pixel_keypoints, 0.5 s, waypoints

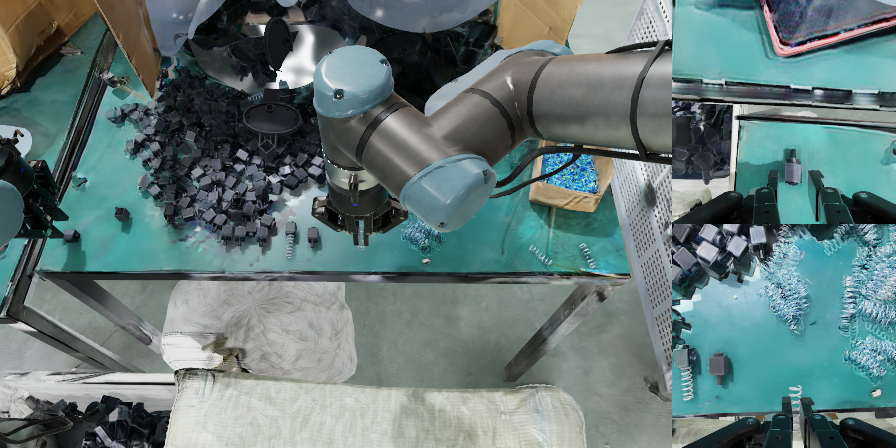R 38 17 731, 8 49 87, 99 4 -11, 10. L -454 0 803, 7 49 87, -2 -87 50, 28. Camera 716, -7 -49 -87

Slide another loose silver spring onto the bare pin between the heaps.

R460483515465544512478545514 L174438500226480501218522498
